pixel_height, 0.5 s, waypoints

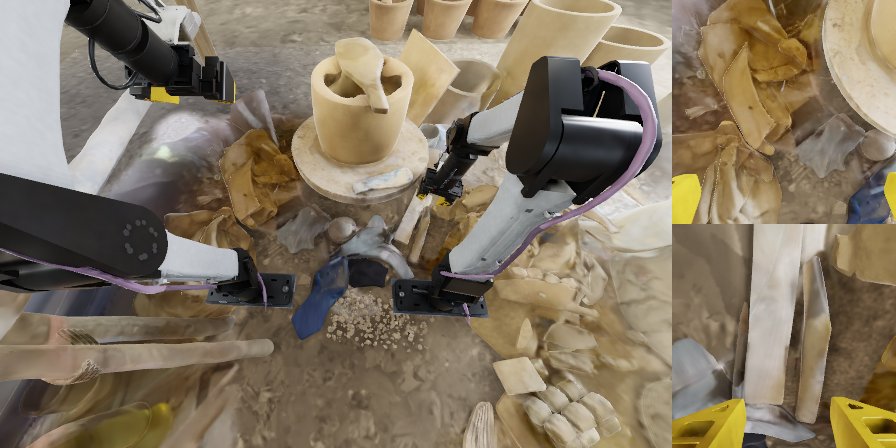R 269 563 374, -7 100 1, 93 7 -36, 43. L -258 236 390, 1 87 49, 100 1 -5, 94. Camera 737, -3 89 46, 100 3 0

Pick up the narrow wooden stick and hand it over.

R436206163491502495501 L199097501
